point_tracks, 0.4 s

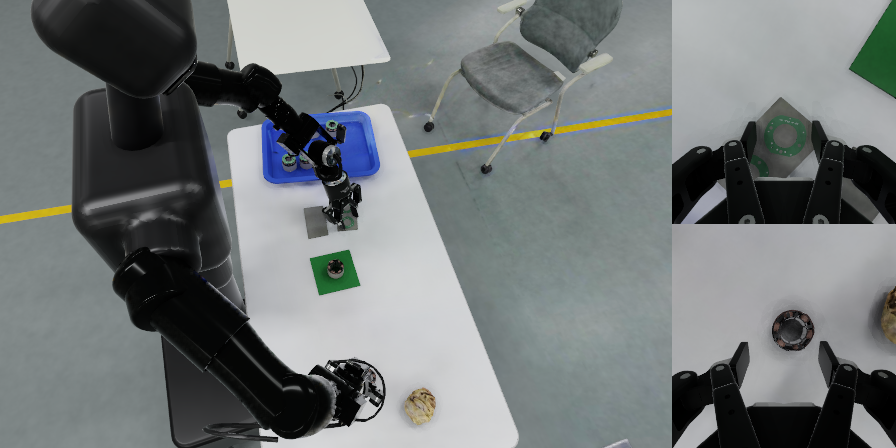R 56 365 1046, 20 24 95, 83 47 -30, 67. L 39 -11 1342, 26 71 66, -69 61 -39, 56. Camera 1146, 0 -54 -84
0: (350.9, 384.3, 0.932)
1: (344.2, 368.4, 1.059)
2: (375.4, 389.5, 1.033)
10: (338.8, 190.3, 1.263)
11: (340.2, 228.1, 1.327)
12: (357.3, 212.8, 1.357)

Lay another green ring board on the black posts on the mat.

0: (350.9, 383.2, 0.933)
1: (344.0, 367.2, 1.060)
2: (375.8, 388.7, 1.034)
10: (338.7, 191.1, 1.264)
11: (340.2, 228.8, 1.328)
12: (357.1, 213.7, 1.357)
